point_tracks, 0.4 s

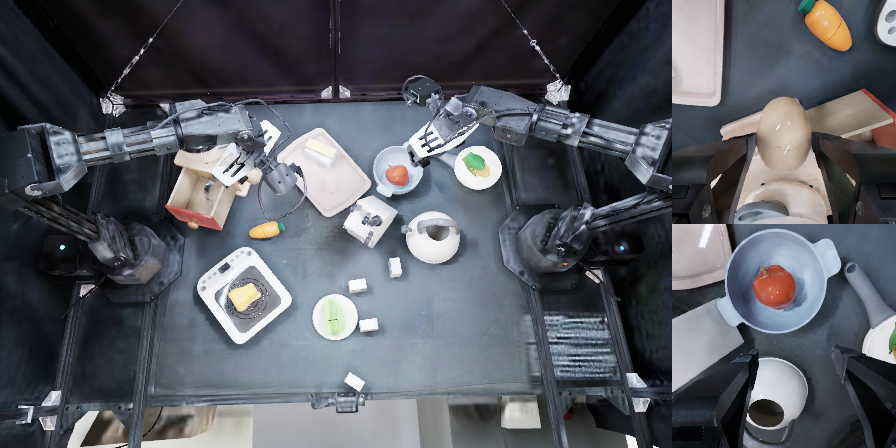R 193 -146 926, -18 24 96, 84 -47 27, 56. L -187 -114 918, -11 25 96, -63 73 -27, 41. Camera 974, 0 -34 -94
0: (449.4, 131.6, 0.811)
1: (411.5, 163.9, 0.915)
2: (439.3, 148.6, 0.936)
10: (243.3, 146.6, 0.803)
11: (238.7, 180.5, 0.910)
12: (258.1, 160.7, 0.926)

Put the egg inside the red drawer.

0: (449.4, 131.5, 0.811)
1: (411.6, 163.8, 0.916)
2: (439.2, 148.7, 0.936)
10: (223.2, 152.1, 0.790)
11: (223.5, 177.2, 0.902)
12: (232.5, 173.0, 0.907)
